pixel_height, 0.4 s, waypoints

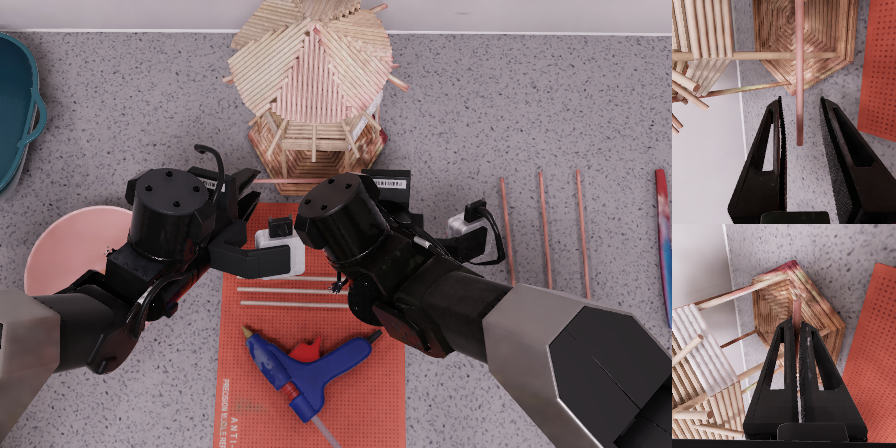R 63 777 284, 8 65 76, 0 76 -65, 3. L -78 774 279, 41 59 70, -1 76 -65, 24. Camera 857, 2 95 30, 100 -2 0

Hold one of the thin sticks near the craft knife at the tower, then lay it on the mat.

R384186080500500500497 L250183076500500500496
